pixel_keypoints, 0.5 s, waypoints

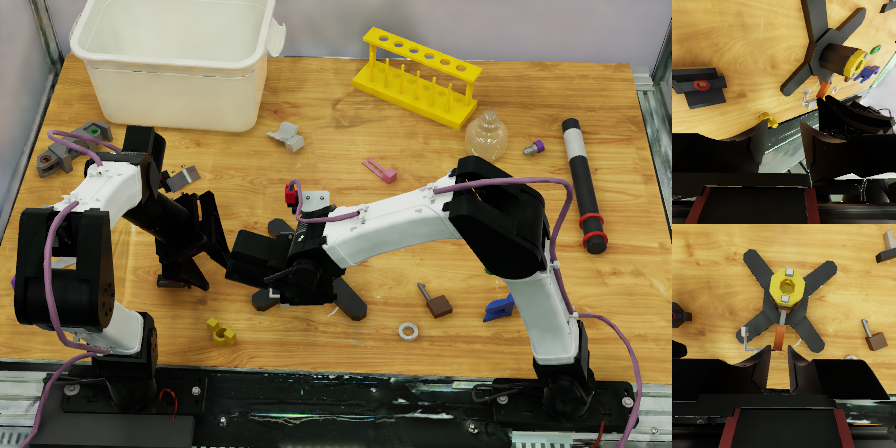R -42 92 1397, 0 -9 100, 100 -2 0, 23. L -179 68 1388, 53 42 74, 83 -44 -35, 51. Camera 1199, 0 -64 -77

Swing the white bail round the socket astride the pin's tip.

R467620491459599492484599492 L327519500398554501363582499
